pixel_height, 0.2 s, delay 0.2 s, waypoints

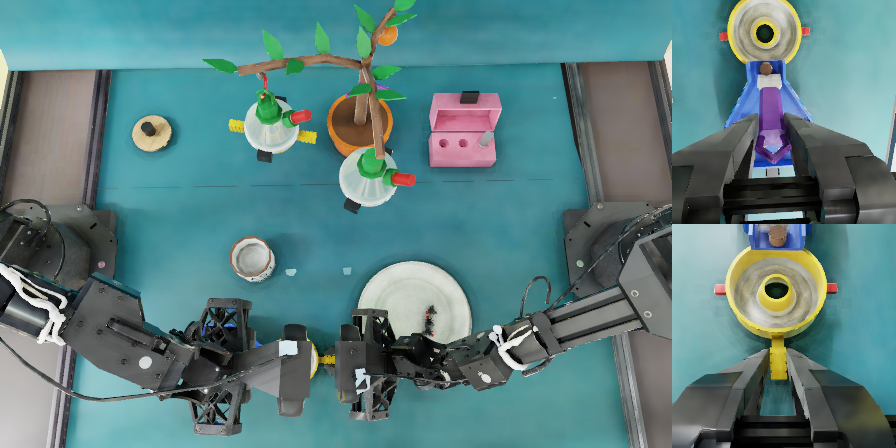R -6 772 -10, -72 69 3, 2 -2 100, 12. L -118 663 -12, 18 98 -1, -3 -1 -100, 17. Camera 796, 0 97 26, 100 0 0

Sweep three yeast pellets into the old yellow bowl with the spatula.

R331360023500500500488 L260361133499500500483
